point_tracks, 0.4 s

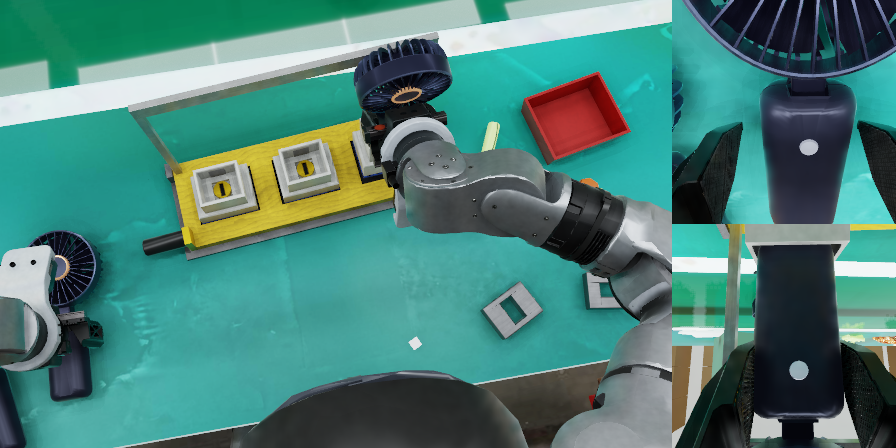R 57 -117 651, -18 -53 83, -97 22 -7, 40. L -296 126 704, -1 23 97, 99 -15 5, 64. Camera 731, 0 -25 -97
0: (426.3, 162.2, 0.551)
1: (420.2, 103.6, 0.653)
2: (363.3, 115.6, 0.649)
10: (16.9, 330.2, 0.587)
11: (106.8, 331.7, 0.706)
12: (29.8, 343.5, 0.702)

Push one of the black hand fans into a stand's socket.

0: (425.1, 174.1, 0.559)
1: (400.9, 120.1, 0.660)
2: (382.2, 124.2, 0.659)
10: (17.2, 330.3, 0.587)
11: (106.9, 331.7, 0.706)
12: (30.0, 343.6, 0.702)
